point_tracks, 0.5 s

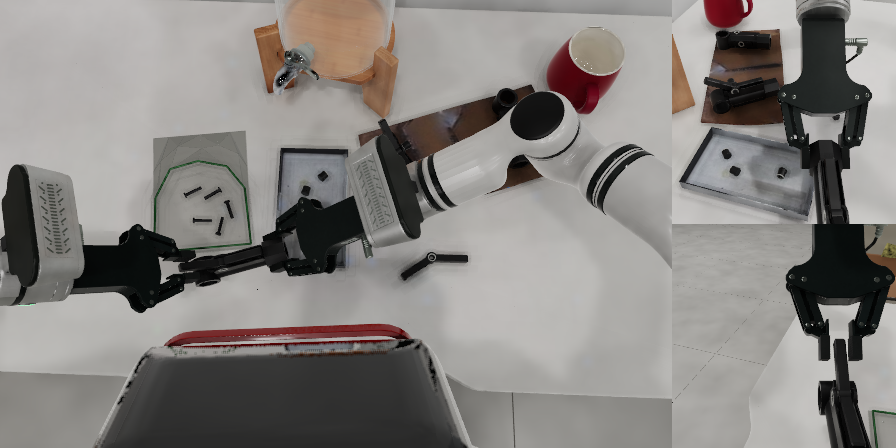R -67 32 702, -79 34 50, -25 -94 25, 30. L -169 48 661, 65 3 76, 25 93 -26, 18. Camera 796, 0 -29 -96
0: (361.7, 215.5, 0.642)
1: (284.0, 271.2, 0.696)
2: (274.6, 231.4, 0.709)
10: (79.4, 269.6, 0.571)
11: (188.0, 283.4, 0.656)
12: (181.6, 250.7, 0.666)

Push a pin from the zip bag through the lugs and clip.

0: (361.9, 215.7, 0.642)
1: (281.2, 259.3, 0.700)
2: (277.5, 243.3, 0.705)
10: (49.7, 264.0, 0.560)
11: (164.1, 277.3, 0.646)
12: (157.2, 244.7, 0.656)
